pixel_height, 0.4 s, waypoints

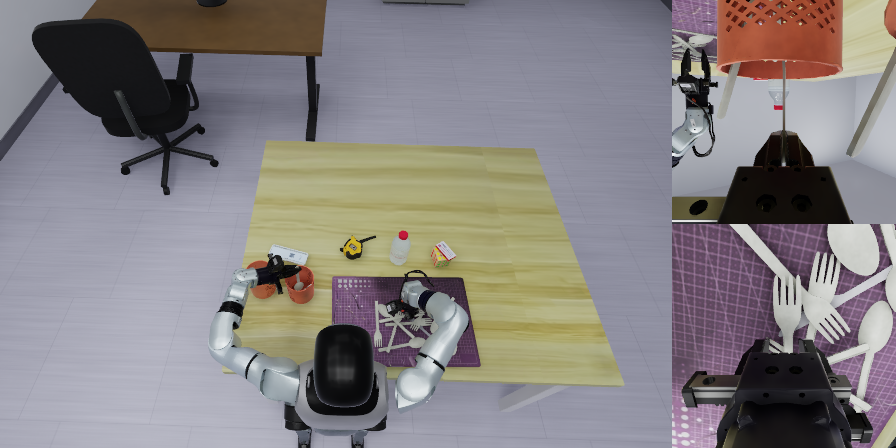R 240 1161 460, 1 100 1, 21 1 -98, 29. L -103 1023 544, 87 31 38, -40 1 92, 1. Camera 1184, 1 82 57, 100 -1 0

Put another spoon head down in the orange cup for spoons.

R406314023500500500471 L298269161500500500539
